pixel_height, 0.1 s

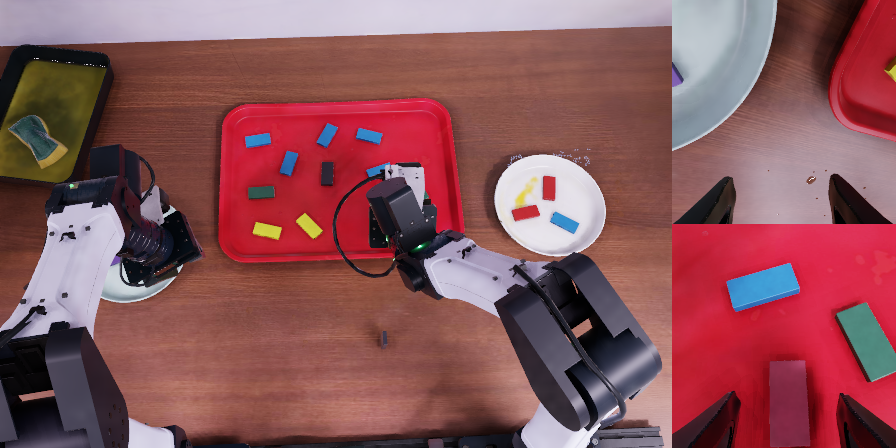R 98 871 368, -5 75 66, 100 2 5, 45. L -224 817 260, 25 97 6, 87 -25 42, 46. Camera 902, 0 93 36, 100 0 0

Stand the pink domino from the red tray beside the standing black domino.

R397202060513500504501 L160249080484483504500
